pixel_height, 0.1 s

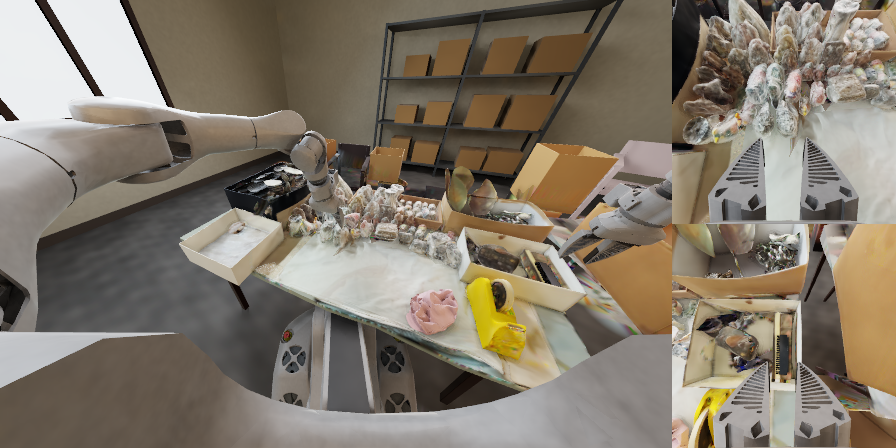R 709 407 397, 10 97 23, 91 0 -41, 48. L -18 437 616, 15 92 35, 92 0 -39, 73. Base. Camera 587, 0 58 81, 100 1 0

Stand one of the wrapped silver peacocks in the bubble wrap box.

R576256180500500500502 L333222150500500500499 B500500500
